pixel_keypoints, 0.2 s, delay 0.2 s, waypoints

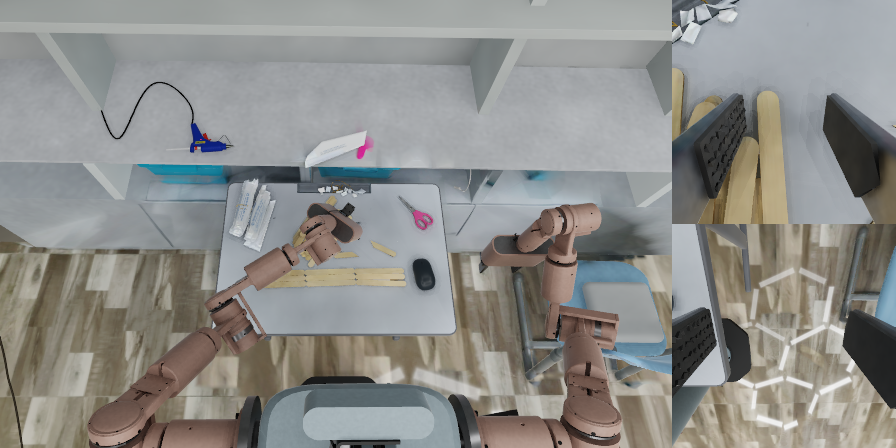R 448 121 1251, -2 39 92, 100 1 1, 82. L 42 -10 1411, 32 -4 95, 79 57 -24, 49. Camera 1311, 2 -42 -91

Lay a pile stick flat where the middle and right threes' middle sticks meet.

R678544500643565500680565500 L501494501523502501503482502
